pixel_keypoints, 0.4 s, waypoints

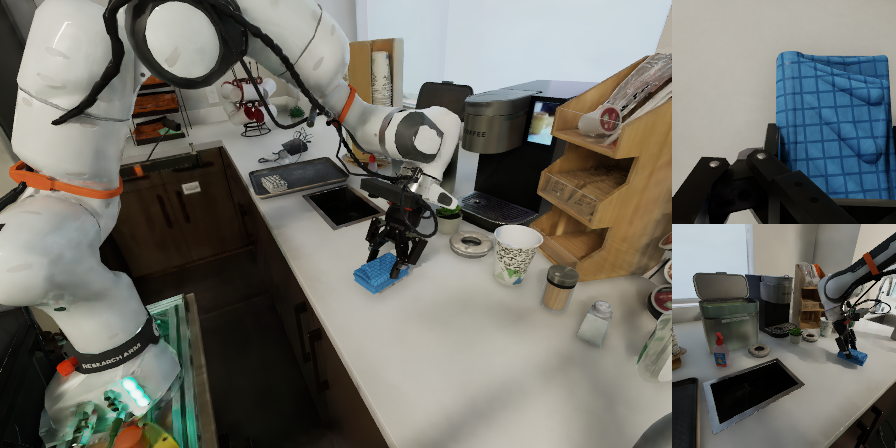R 99 97 712, -36 93 13, -59 -33 74, 68. Camera 484, -9 -87 -49

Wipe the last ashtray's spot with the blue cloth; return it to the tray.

R569497520557579546542565501
